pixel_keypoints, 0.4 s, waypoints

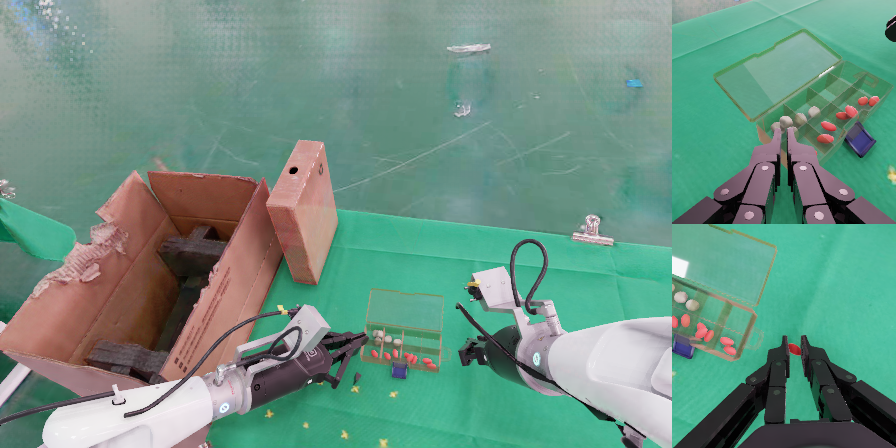R 234 199 681, 0 21 98, 97 -22 4, 12. L 45 206 729, 76 -9 65, 57 57 -59, 4. Camera 725, -12 -65 -75

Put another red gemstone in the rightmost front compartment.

R624706507597692508609688507 L471707502527684505521672501
